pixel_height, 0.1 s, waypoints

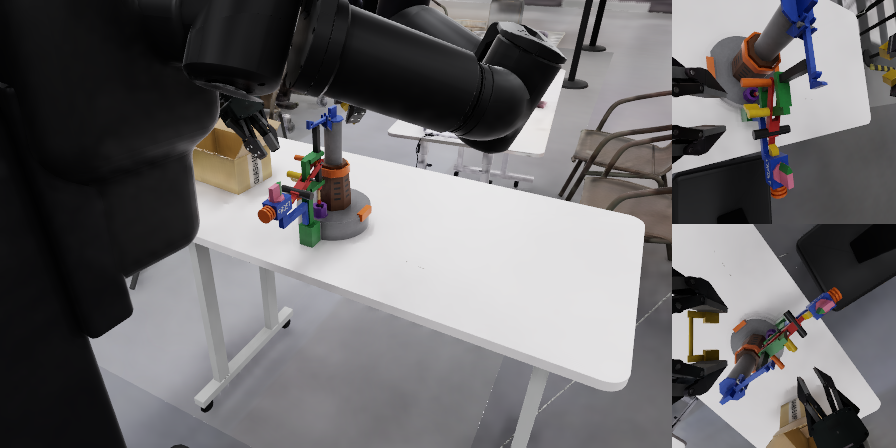R 19 312 929, -17 95 26, -36 -31 88, 54. L -151 423 1001, 52 80 -28, -58 9 -81, 32. Camera 631, 0 52 85, 100 1 0

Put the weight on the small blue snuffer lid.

R333108318504481481459 L267148209500500500501
